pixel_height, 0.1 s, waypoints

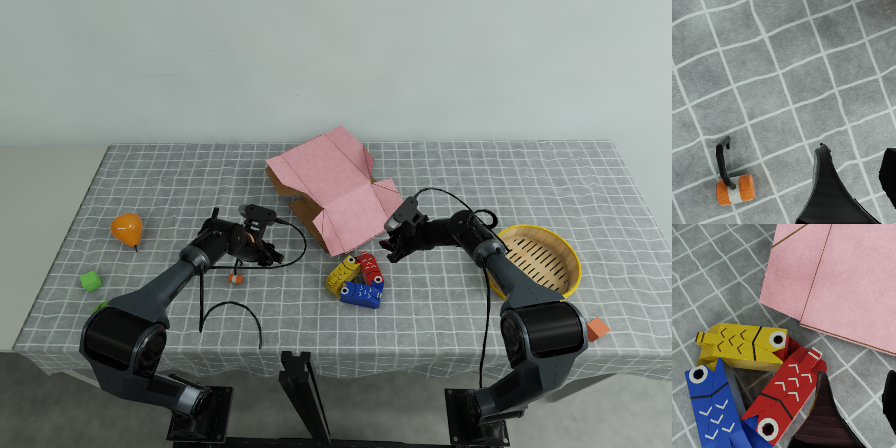R 104 798 504, -59 70 40, 61 6 79, 31. L -196 829 481, 15 94 30, 93 -3 -37, 31. Camera 939, -2 82 57, 100 2 0

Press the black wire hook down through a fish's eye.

R389225149501511504501 L242258091488485506501
